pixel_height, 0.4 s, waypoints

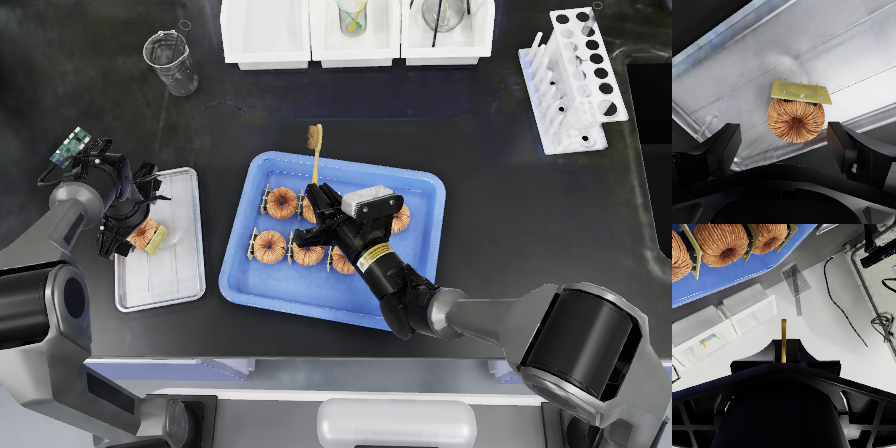R -71 711 328, -56 16 82, -76 -51 -42, 4. L -387 811 330, -20 97 11, -33 4 -94, 78. Camera 856, -6 93 36, 100 7 0

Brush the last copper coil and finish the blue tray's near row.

R320193144500500500496 L140230031495499500501
